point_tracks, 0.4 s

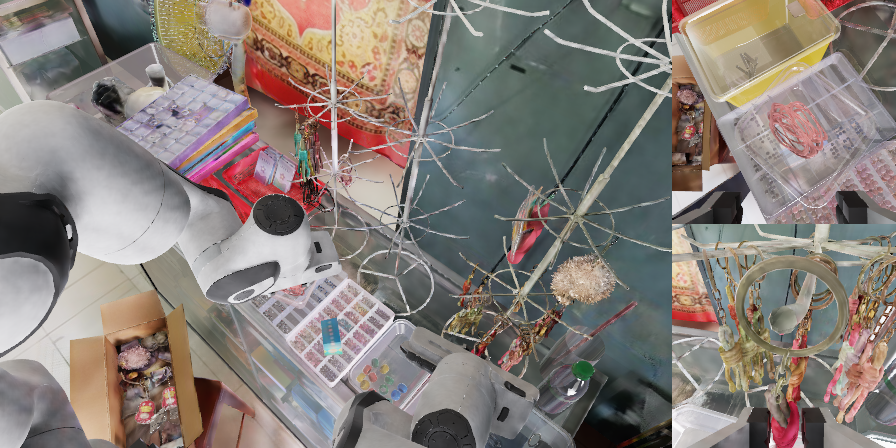R 229 219 746, 40 -7 91, 85 41 -34, 17. L -93 119 864, -5 47 88, 95 -24 18, 53. Camera 888, 0 -62 -78
0: (464.1, 385.0, 0.637)
1: (463.6, 350.5, 0.753)
2: (485.0, 361.8, 0.740)
10: (284.5, 261.2, 0.759)
11: (305.9, 281.1, 0.871)
12: (269.1, 291.2, 0.858)

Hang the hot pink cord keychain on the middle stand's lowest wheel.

0: (458.0, 390.0, 0.624)
1: (460.1, 355.0, 0.739)
2: (479.7, 366.0, 0.727)
10: (254.2, 244.5, 0.761)
11: (276.1, 263.7, 0.877)
12: (239.8, 278.2, 0.856)
